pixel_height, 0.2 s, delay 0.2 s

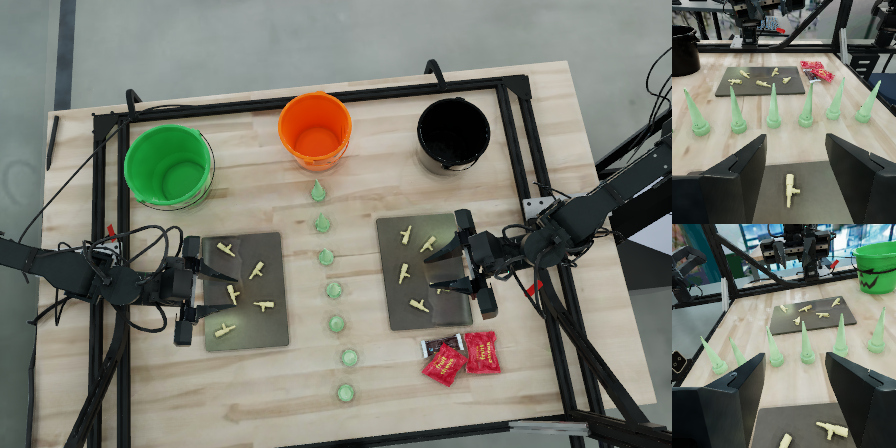R 160 858 137, -94 28 -18, -14 18 97, 41. L -200 879 104, 94 34 -2, 0 -5 -100, 40. Camera 1035, -1 97 25, 100 1 0

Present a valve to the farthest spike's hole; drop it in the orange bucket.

R428285163507494491499 L237305148502504508499
